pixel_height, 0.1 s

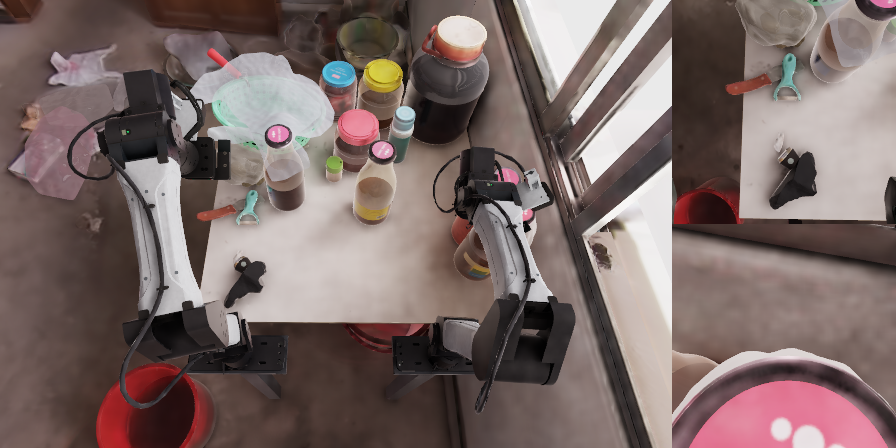R 391 738 416, 74 64 20, 27 -1 -96, 64. L -236 611 450, -1 87 49, 100 0 2, 98. Camera 1038, 2 88 48, 100 -2 0

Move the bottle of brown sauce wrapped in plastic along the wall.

R516219301500500499458
